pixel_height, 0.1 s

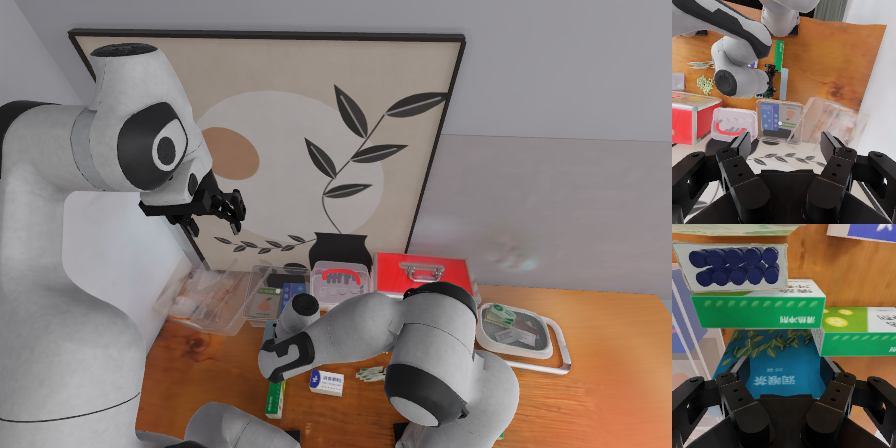R -196 1018 347, -34 94 0, -3 -2 -100, 72. L -243 458 383, 0 100 1, -100 0 -6, 72. Camera 1139, -1 76 65, 100 1 0

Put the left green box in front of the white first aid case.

R277353155484493499480 L215230681500500500501
